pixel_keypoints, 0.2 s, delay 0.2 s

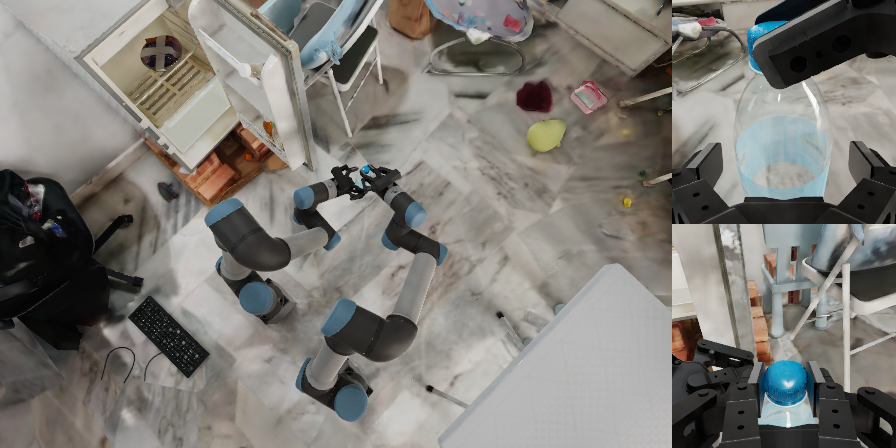R 118 -200 1322, -51 -62 60, 83 -54 15, 28. L 105 -182 1398, 79 -32 52, 49 84 -22, 85. Camera 1843, 0 -26 -97

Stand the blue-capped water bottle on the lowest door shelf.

R550447500529423502533419498 L504443501532441505524421498
